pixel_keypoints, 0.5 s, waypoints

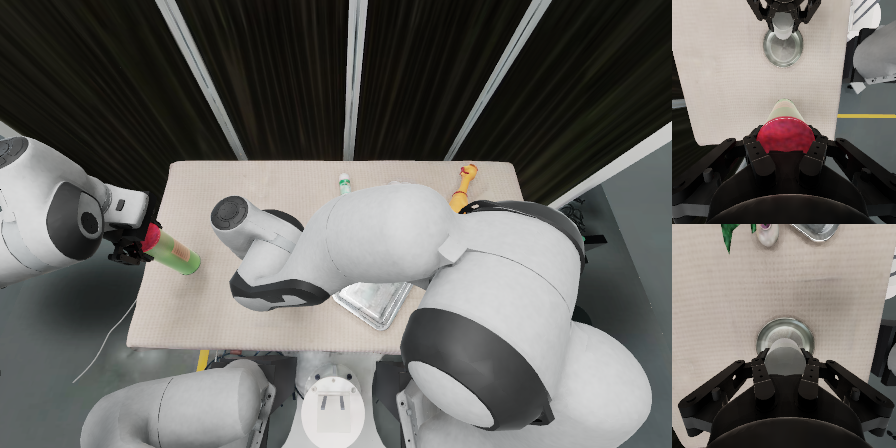R -193 104 817, -2 38 92, -7 92 -38, 47. L -422 41 673, 2 40 92, -2 92 -40, 66. Camera 882, 0 -40 -92

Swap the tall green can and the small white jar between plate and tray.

R415540542427552526426567544 L275494494309540507315512483
